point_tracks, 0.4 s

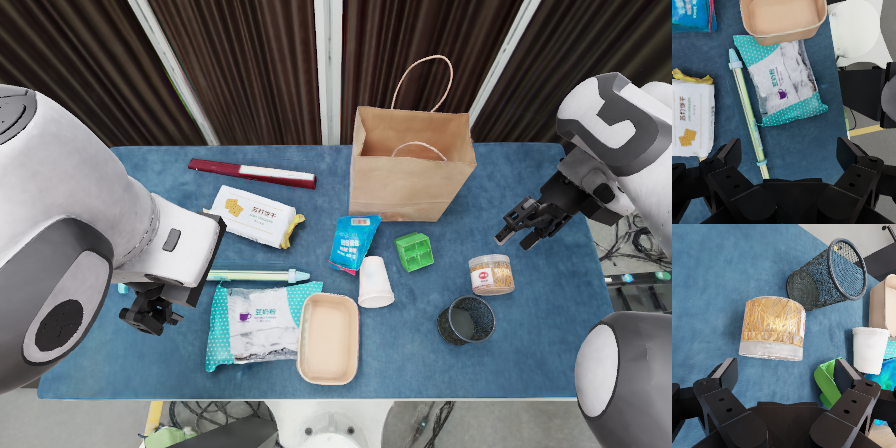R 351 37 710, -48 71 52, -82 -15 -55, 85. L -203 82 490, 0 43 90, -22 88 -42, 85. Camera 776, 0 -40 -92
0: (561.4, 197.5, 0.648)
1: (526.7, 245.6, 0.739)
2: (497.5, 239.4, 0.682)
10: (146.5, 253.0, 0.382)
11: (172.4, 322.1, 0.468)
12: (202.3, 249.0, 0.512)

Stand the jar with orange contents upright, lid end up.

0: (559.7, 198.1, 0.659)
1: (531.9, 249.6, 0.742)
2: (498.8, 241.6, 0.693)
